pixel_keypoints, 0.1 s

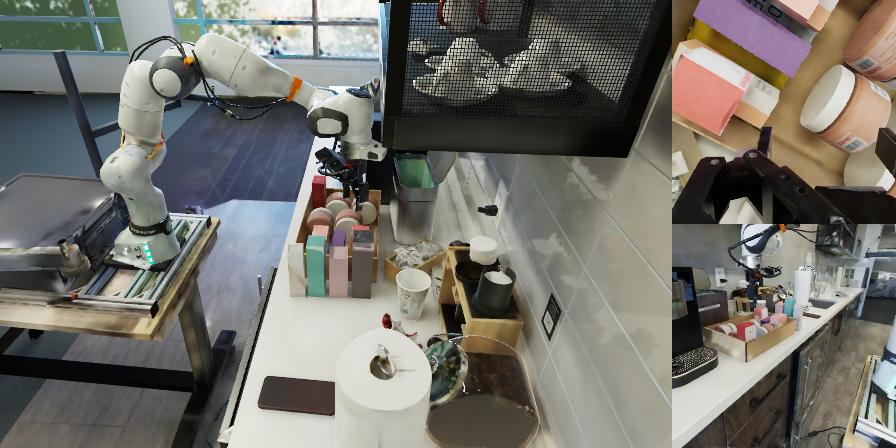R 51 -63 1357, -3 83 56, -43 -52 74, 79. Camera 862, 0 -83 -55

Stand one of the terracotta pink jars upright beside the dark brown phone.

R515413513518479507511452517
